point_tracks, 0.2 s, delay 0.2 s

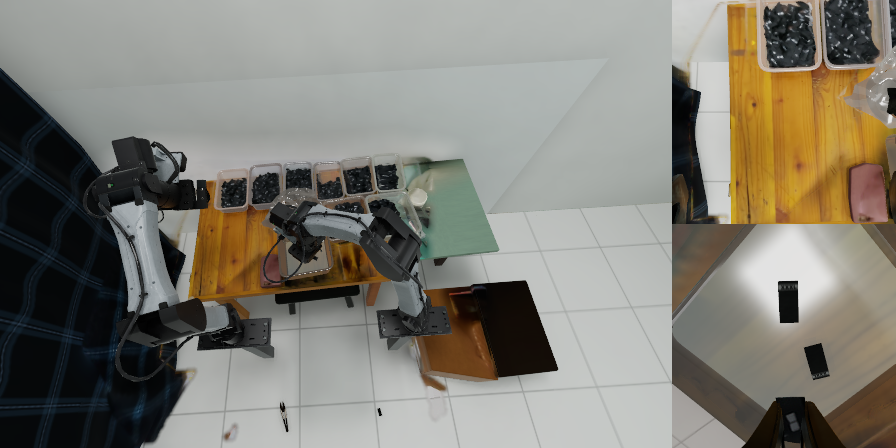R -86 96 967, -3 46 89, 58 -72 39, 12. L -374 -66 767, -4 -2 100, 100 -7 4, 98. Camera 1428, -2 -49 -87
0: (306.6, 238.8, 0.860)
1: (305.4, 258.4, 0.961)
2: (311.6, 250.8, 0.973)
10: (160.9, 194.2, 0.648)
11: (210.3, 196.3, 0.770)
12: (162.2, 199.2, 0.765)

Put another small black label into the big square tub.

0: (305.2, 240.3, 0.901)
1: (303.4, 257.0, 1.004)
2: (308.1, 251.0, 1.014)
10: (160.9, 194.2, 0.647)
11: (210.3, 196.2, 0.770)
12: (162.2, 199.2, 0.765)
